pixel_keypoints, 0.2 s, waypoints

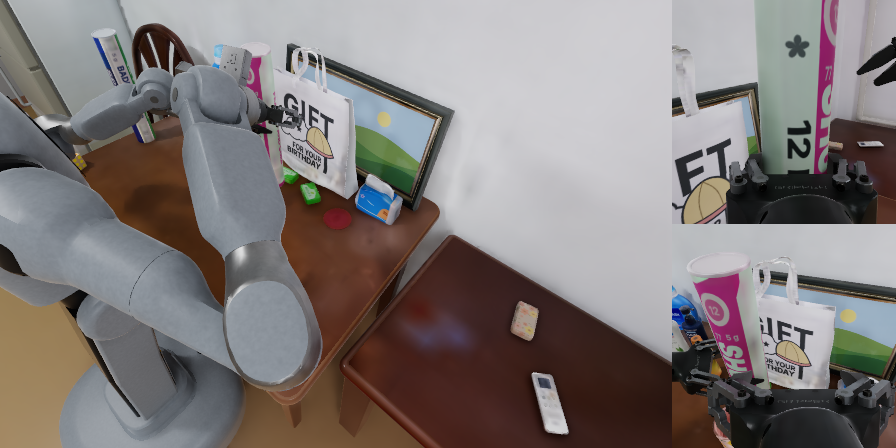R -125 -242 796, 22 -21 95, 95 26 -16, 102. L -166 -262 921, 96 25 11, -12 75 -65, 68. Camera 867, 4 -65 -75

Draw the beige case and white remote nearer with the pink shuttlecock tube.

R403298447403303455455318456 L407350497450379509453362480
